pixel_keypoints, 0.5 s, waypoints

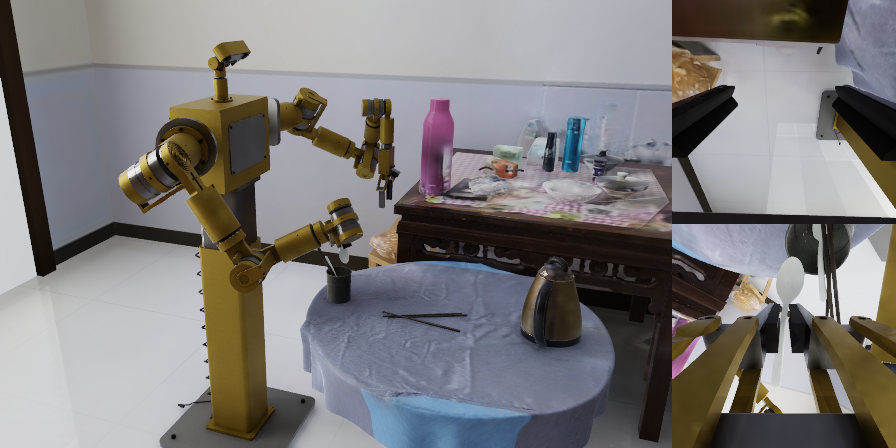R 17 58 1934, 2 28 96, -92 38 -9, 9. L 191 -73 2354, 1 94 34, -33 32 -89, 91. Camera 920, 0 -94 -34

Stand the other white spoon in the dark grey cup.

R502515504505526504498528505 L550427500545478500553466500
